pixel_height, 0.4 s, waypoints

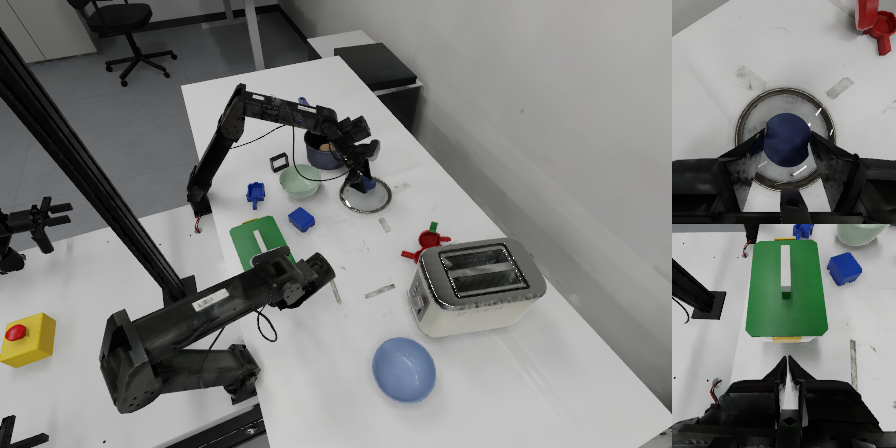R -133 713 385, -27 82 51, 89 2 45, 0. L 94 746 771, 48 86 -15, -30 0 -95, 59. Camera 798, 0 78 63, 100 0 0

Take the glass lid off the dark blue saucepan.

R280288084500500500500 L366183055500499500522
